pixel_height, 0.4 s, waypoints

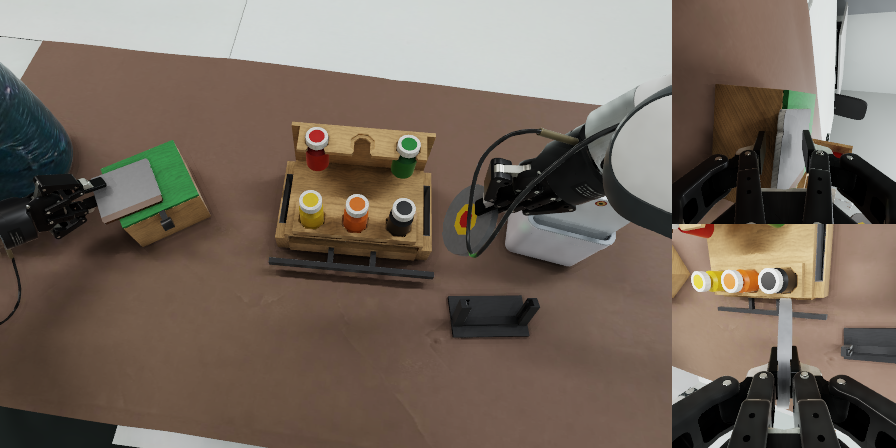R 206 499 260, -42 90 10, 90 43 -9, 10. L -414 679 380, 68 37 63, 27 -93 26, 38. Camera 777, 1 91 42, 100 -1 0

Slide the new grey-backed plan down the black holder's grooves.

R488207278500500500490 L098191101500499500496
